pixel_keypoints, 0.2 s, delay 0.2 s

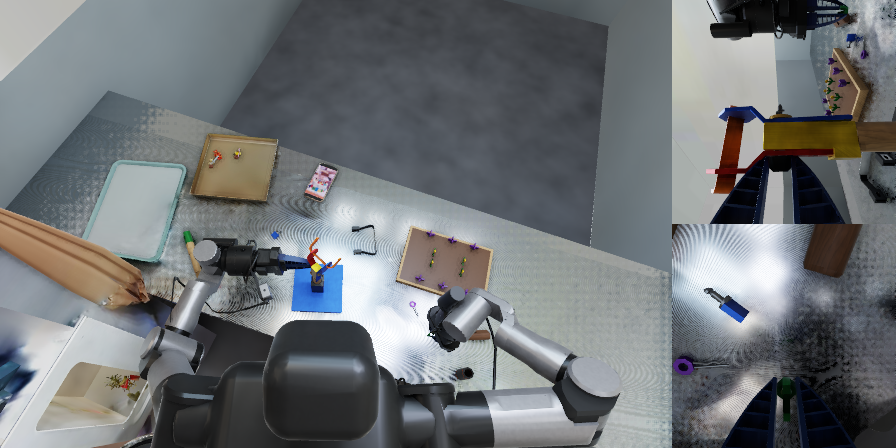R 288 329 1109, -4 43 90, 32 86 -39, 14. L -78 110 1050, 100 4 -1, -1 44 90, 18. Camera 1193, 2 -43 -90

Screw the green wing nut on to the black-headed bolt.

R588658501564657494568666505 L431555500473559493472557508
